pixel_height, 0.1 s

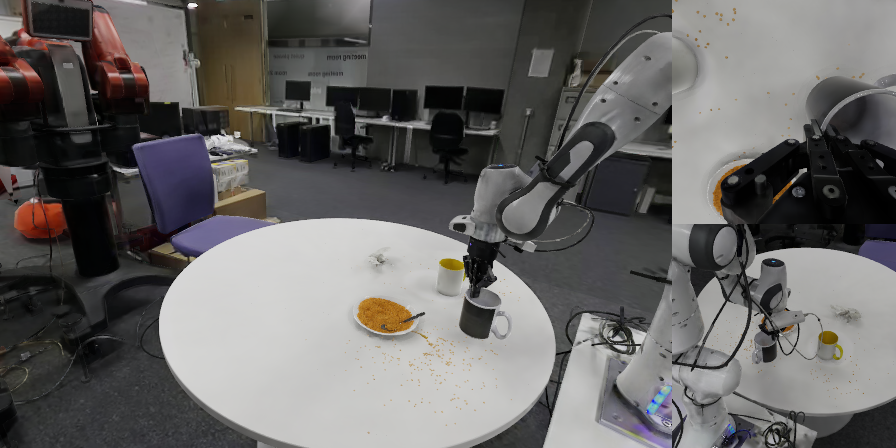R 383 528 830, 0 100 0, 19 0 -98, 5. Camera 659, 1 38 92, 100 -3 0

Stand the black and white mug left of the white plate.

R473293131500501500495
